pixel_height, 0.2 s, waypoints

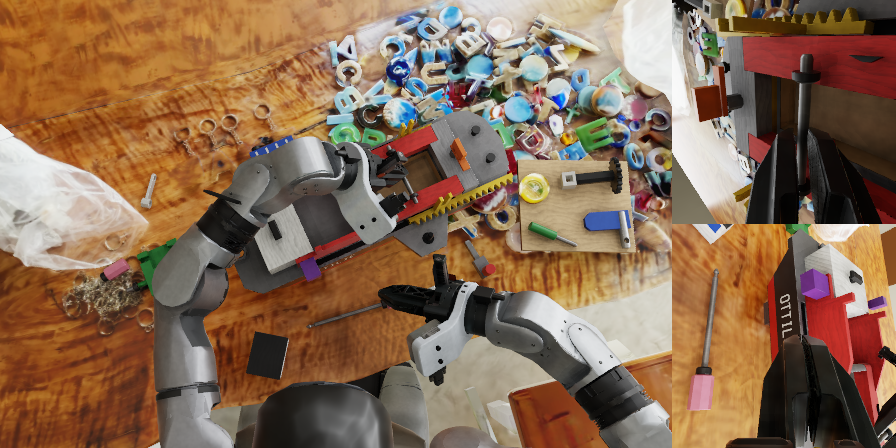R 63 723 78, -84 48 24, -22 -71 67, 0. L 83 738 234, 70 70 17, -64 71 -29, 5. Camera 846, 0 97 23, 100 0 0

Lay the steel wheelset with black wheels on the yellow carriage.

R387296124500500500500 L401178111501501500495
